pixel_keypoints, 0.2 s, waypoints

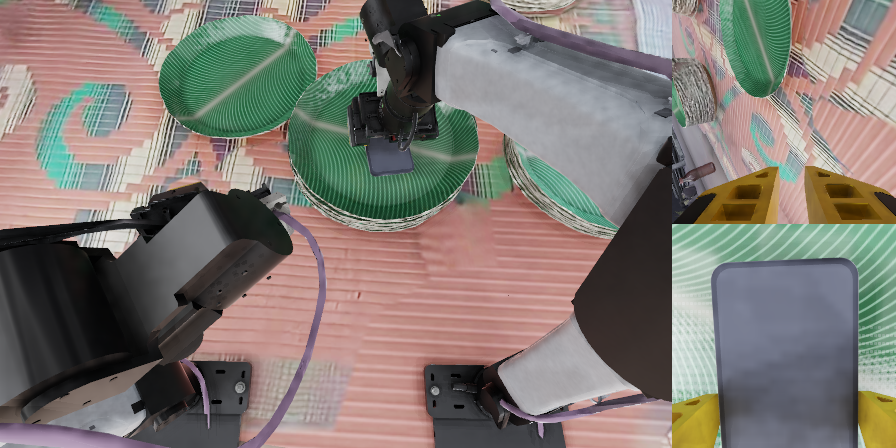R 80 -147 536, -5 4 100, 99 -11 6, 70. L -154 -19 378, -19 -49 85, 20 83 52, 13. Camera 557, -2 -35 -94

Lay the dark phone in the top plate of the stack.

R559336582521373568569365561 L343569499370489497359457503
